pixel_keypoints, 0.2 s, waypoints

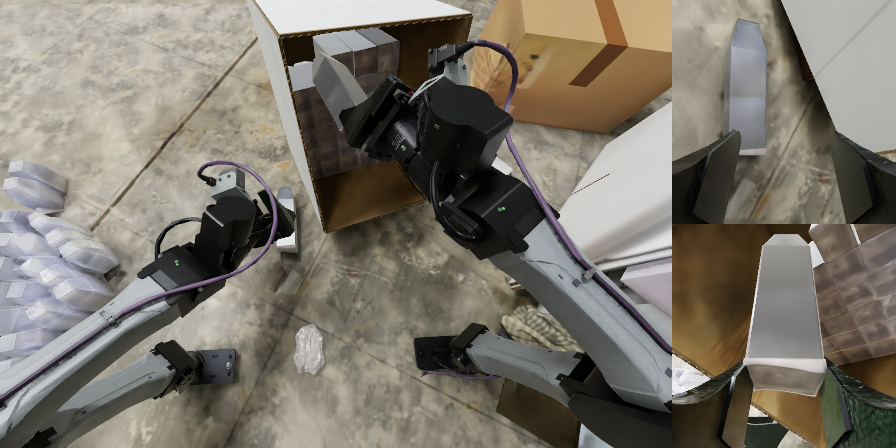R 38 -169 441, -41 -77 49, 77 0 64, 49. L -133 -12 609, 20 -53 83, 90 -24 -37, 74. Camera 728, 3 -37 -93

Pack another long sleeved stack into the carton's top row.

R564416459521326478521348433 L427531607459483608426493580
